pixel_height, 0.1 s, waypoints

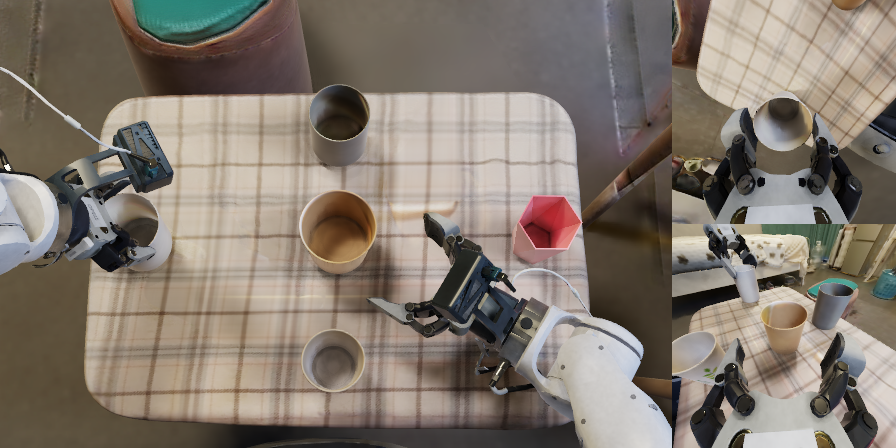R 66 947 224, -84 9 54, 54 0 84, 107. L -229 939 260, 38 90 23, 50 0 -86, 77. Camera 1042, 0 96 27, 100 0 0

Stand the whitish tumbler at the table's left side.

R394258096500500500501 L135227094499500500497
